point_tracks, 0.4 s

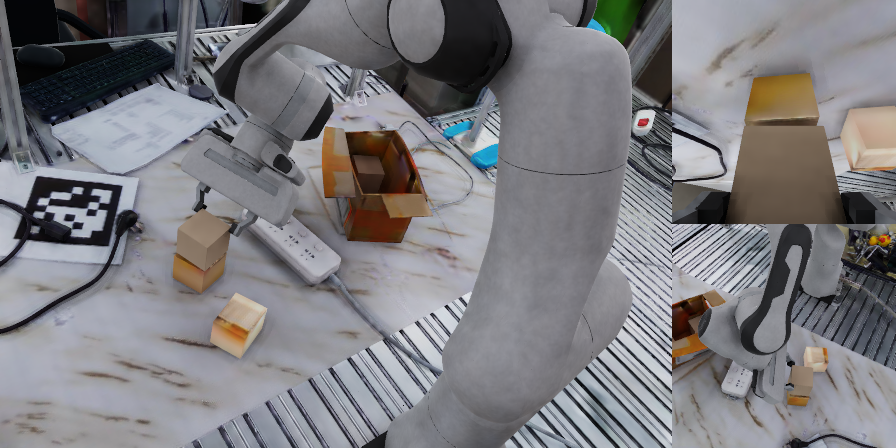R -192 -10 938, -51 86 -6, 85 49 -21, 60. Camera 815, 24 -68 -69
0: (256.3, 155.0, 0.945)
1: (198.5, 205.8, 0.946)
2: (238.0, 229.7, 0.929)

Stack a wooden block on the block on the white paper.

0: (256.4, 156.6, 0.948)
1: (208.0, 212.7, 0.945)
2: (227.3, 224.7, 0.938)
